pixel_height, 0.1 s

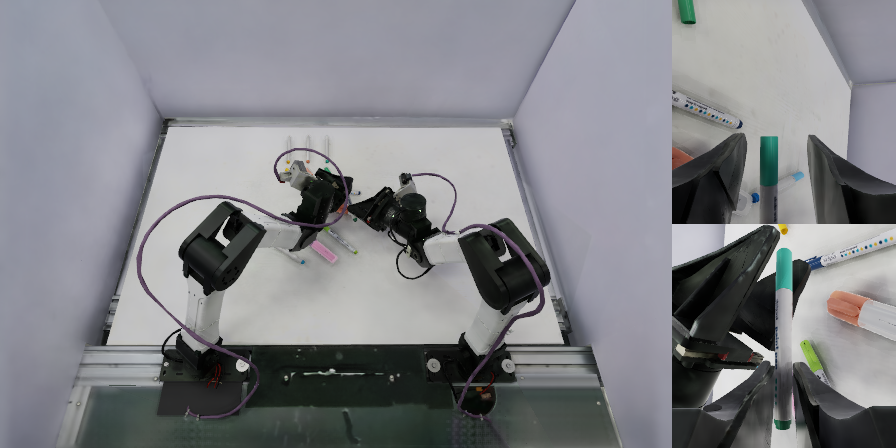R 61 859 540, -63 29 72, 50 86 9, 11. L 25 862 617, 24 31 92, 48 -86 16, 46. Camera 954, 1 87 50, 100 -1 0

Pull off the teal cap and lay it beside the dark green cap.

R356208094500500500489 L342186089499500501501
